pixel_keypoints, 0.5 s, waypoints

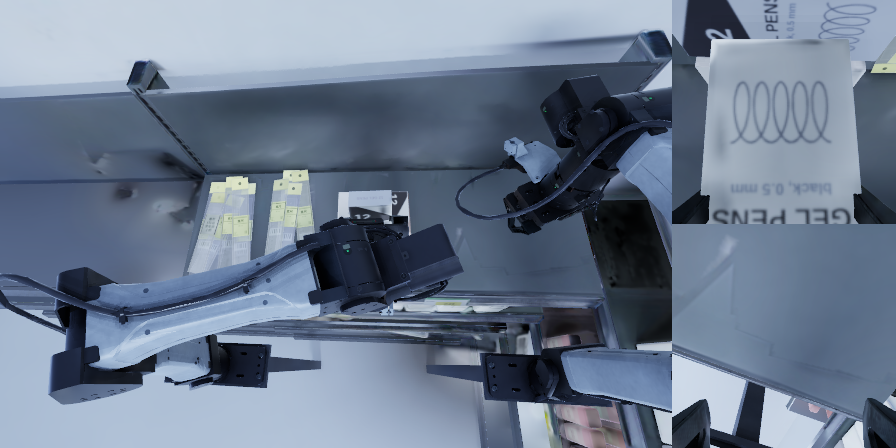R 333 -12 562, 10 39 92, 92 -39 7, 72. L 58 -1 539, 11 -38 92, -99 4 13, 58. Camera 710, -10 -39 -92

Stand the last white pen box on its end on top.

R734436501669506500720473501 L538555531520497514551495525
